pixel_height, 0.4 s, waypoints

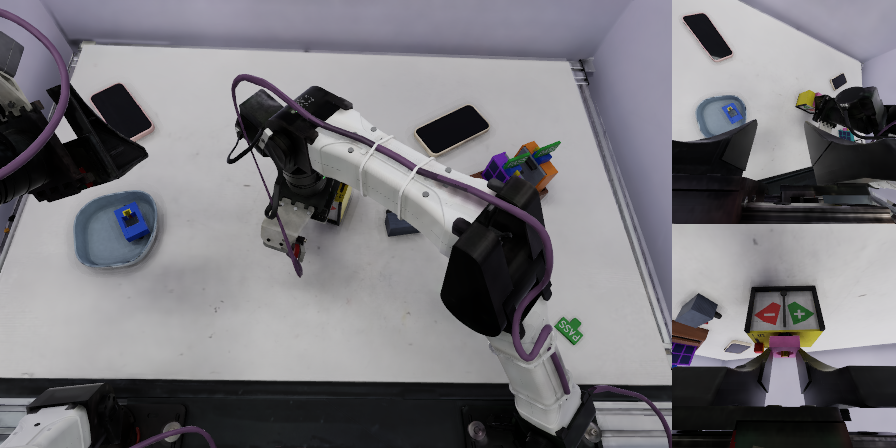R -8 600 384, 6 96 26, -95 -3 32, 38. L -259 437 300, 25 53 81, 90 -44 0, 78. Camera 698, 3 90 44, 100 -3 0

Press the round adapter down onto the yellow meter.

R319178091499500499462 L110157261500500500499
